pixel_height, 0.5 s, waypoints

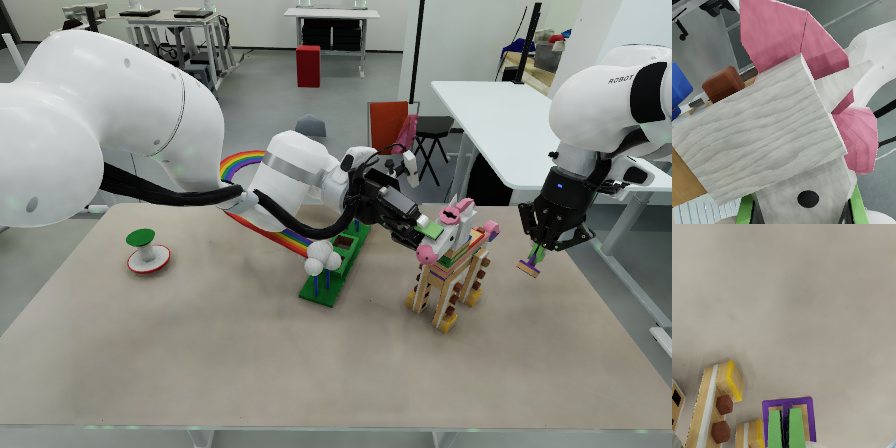R 378 440 479, -10 98 -15, 53 -7 -85, 6. L 161 360 423, 70 0 -72, -29 -91 -28, 42. Camera 584, 1 61 79, 100 -2 0

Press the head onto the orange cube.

R513229196466488552494 L434241225500500500460
